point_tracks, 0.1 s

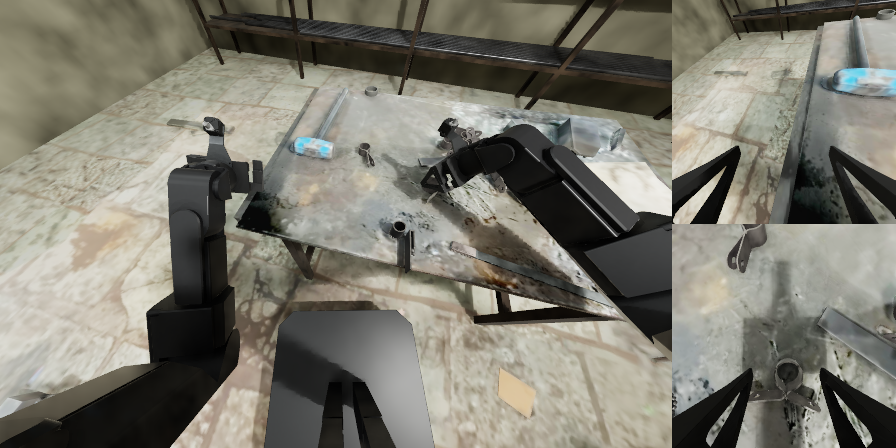R 262 -126 497, -29 7 95, 81 -52 28, 76. L -240 -136 464, -8 -44 89, 99 6 12, 99. Base. Camera 420, -1 -49 -87
0: (481.7, 158.4, 0.383)
1: (422.7, 185.0, 0.484)
2: (446.6, 168.6, 0.511)
10: (214.8, 180.2, 0.357)
11: (263.7, 171.0, 0.471)
12: (212.9, 166.6, 0.457)
base: (0.000, 0.000, 0.000)

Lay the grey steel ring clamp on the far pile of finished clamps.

0: (483.1, 157.5, 0.382)
1: (423.8, 184.3, 0.483)
2: (447.6, 167.9, 0.510)
10: (215.0, 180.2, 0.357)
11: (263.8, 171.0, 0.471)
12: (213.1, 166.7, 0.457)
